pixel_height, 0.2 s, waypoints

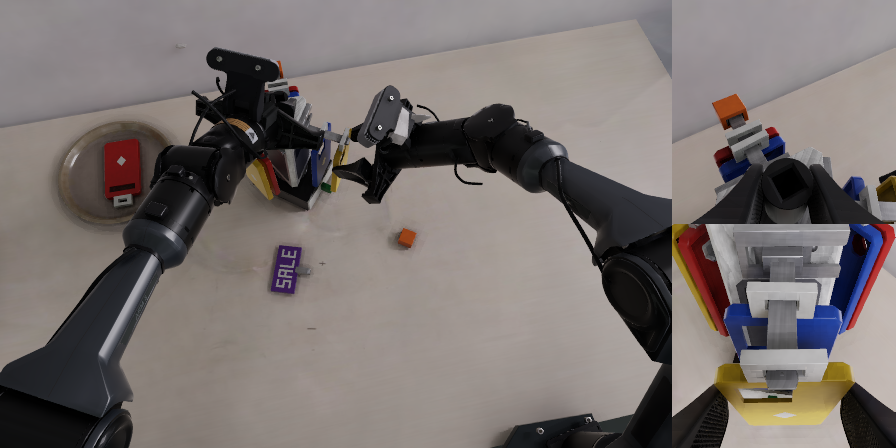R 18 631 374, -76 60 26, 33 0 94, 59. L -78 551 403, 27 55 79, 95 0 -32, 24. Camera 764, 0 92 38, 100 0 0

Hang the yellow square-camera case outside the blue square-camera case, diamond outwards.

R344152134500500500460 L280104213500500500476
